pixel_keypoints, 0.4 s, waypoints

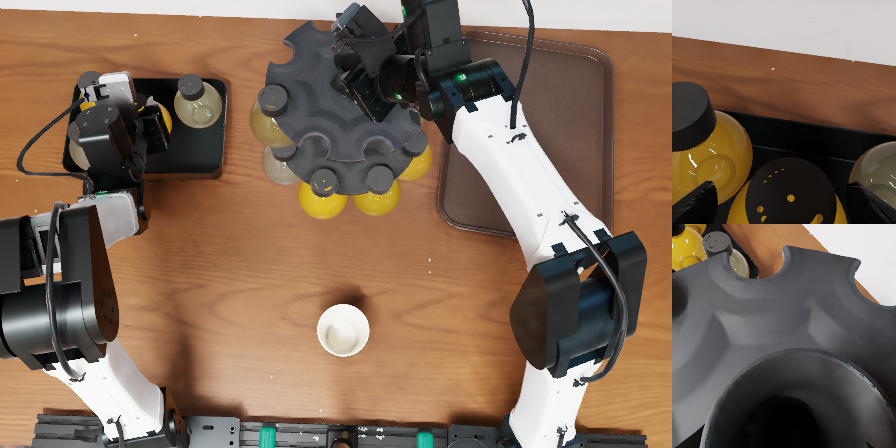R 16 -207 786, -61 -24 75, 60 -76 24, 39. L -326 -189 903, -16 -71 68, 99 -16 7, 59. Camera 905, 2 -33 -94

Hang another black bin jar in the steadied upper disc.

R574289500502303502524264500 L293390511328318512276326512
